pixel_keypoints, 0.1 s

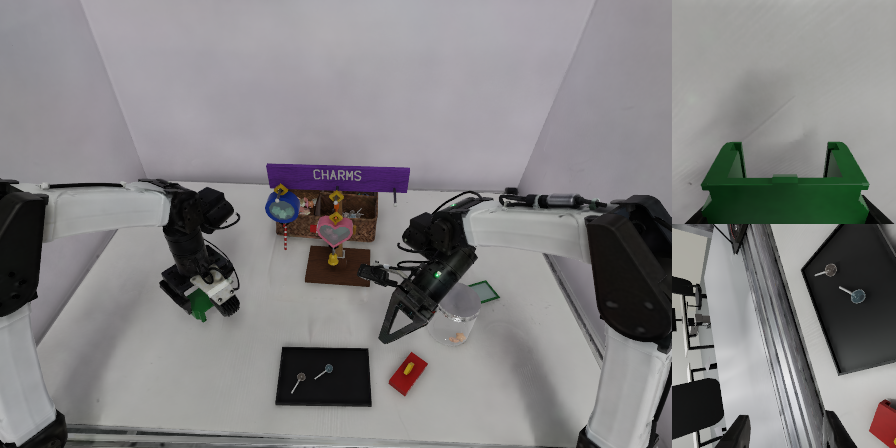R 86 183 627, -66 75 -4, 25 28 93, 41. L -265 144 767, -2 74 67, -65 50 -57, 74. Camera 691, 2 -74 -67

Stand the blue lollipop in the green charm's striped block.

R591592498545680514543667507 L356546500350628502387587498
